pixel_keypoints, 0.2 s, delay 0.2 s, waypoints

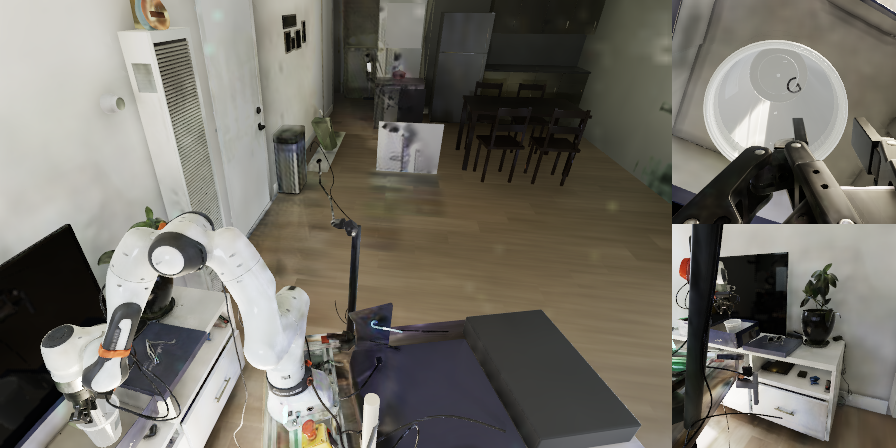R -728 563 1089, -12 84 53, 20 54 -82, 36. Camera 1743, 0 -85 -52

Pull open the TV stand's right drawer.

R291710557305737549292756558
